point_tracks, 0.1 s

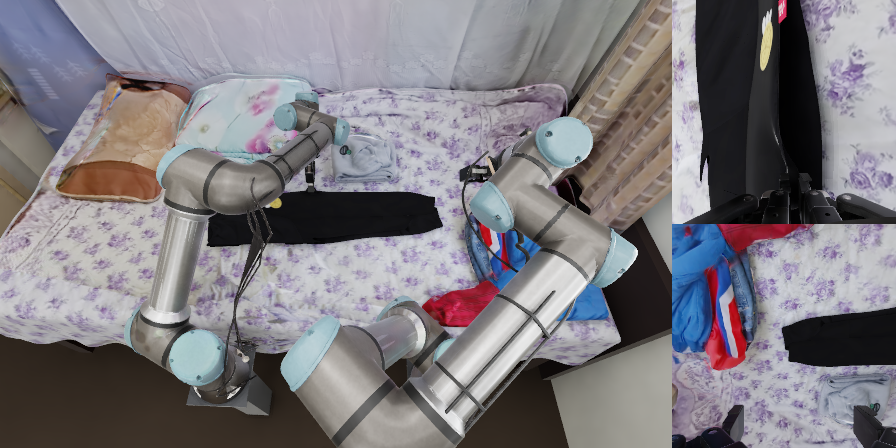R 350 -102 843, 2 7 100, -100 -3 2, 88. L -89 -129 1280, 1 89 45, -1 -45 89, 9. Camera 1071, -1 -55 -83
0: (508.3, 169.6, 0.723)
1: (508.1, 181.3, 0.841)
2: (461.9, 180.2, 0.844)
10: (309.5, 155.1, 1.225)
11: (311.3, 186.5, 1.293)
12: (310.9, 189.5, 1.267)

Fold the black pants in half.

10: (309.6, 155.9, 1.230)
11: (311.5, 186.0, 1.309)
12: (310.7, 191.5, 1.258)
